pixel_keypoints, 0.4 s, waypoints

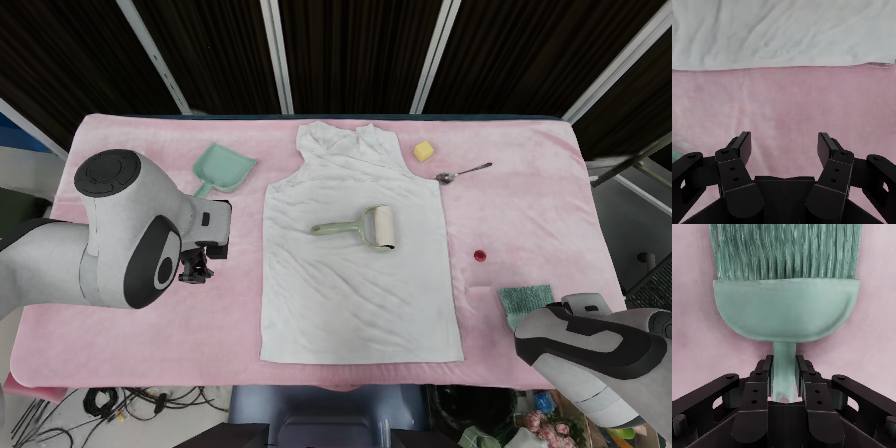R 452 270 777, 2 37 93, 100 -8 1, 19. L -247 61 698, 0 36 93, 1 93 -36, 60. Camera 851, 0 -36 -93

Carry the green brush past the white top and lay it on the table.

R763674365715680387726679386 L307538476335597480342535480
